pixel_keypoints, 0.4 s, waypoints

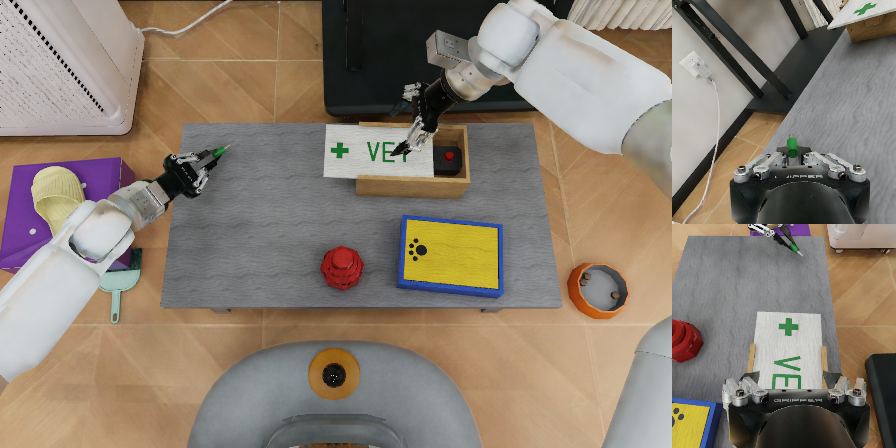R 103 -168 891, -49 30 82, 0 -94 34, 80. L -249 -145 986, 46 -53 71, 53 81 26, 13. Camera 1198, 0 -34 -94

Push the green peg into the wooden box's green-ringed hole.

R596319500556402500553333500 L354419471396396481395382481
